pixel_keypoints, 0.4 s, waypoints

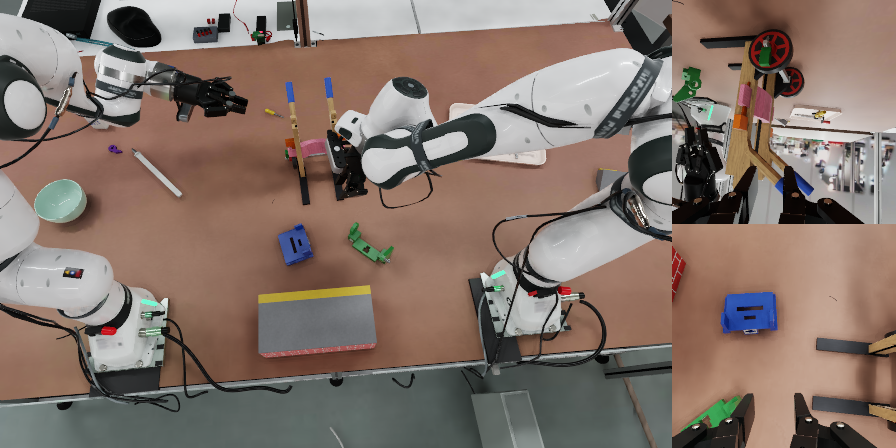R 17 -92 1002, -35 45 82, -26 -89 38, 37. L -258 -324 1063, 94 23 26, 7 -86 51, 25. Camera 1050, -1 -42 -91

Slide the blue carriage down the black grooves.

R483448556474499548467469551 L363305506409317505406334505
